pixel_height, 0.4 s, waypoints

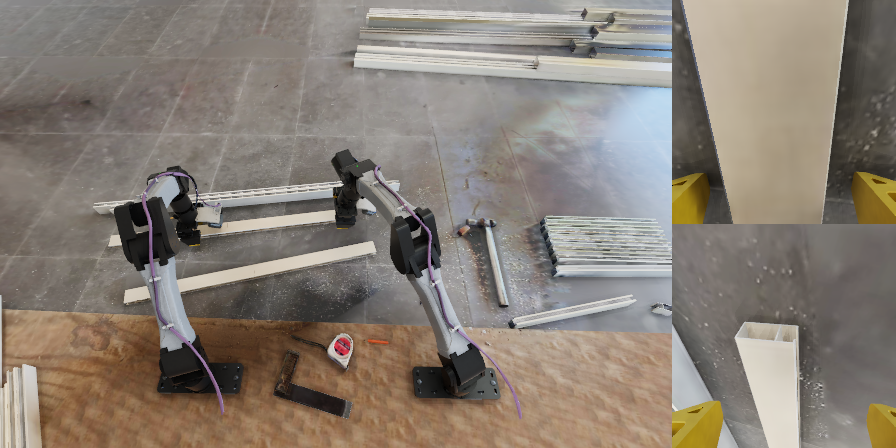R -3 862 643, -27 95 17, 9 20 -98, 69. L -467 915 610, 0 100 -1, 12 -1 -99, 70. Camera 910, -1 82 57, 100 2 0

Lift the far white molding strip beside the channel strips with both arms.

R340213047500500500499 L198232000500500500439
